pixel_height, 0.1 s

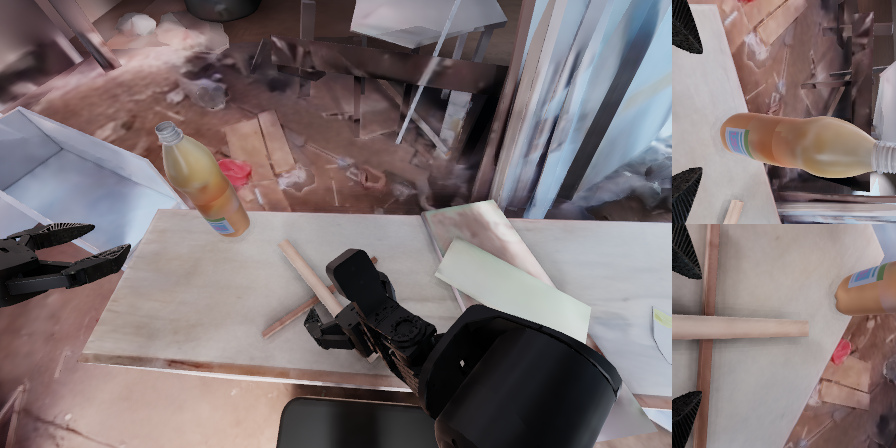R -36 488 167, -44 70 56, 79 1 62, 95. L -400 370 238, 36 56 74, 90 -1 -43, 95. Camera 560, -5 83 55, 100 6 0

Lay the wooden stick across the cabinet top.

R328294073501499499500
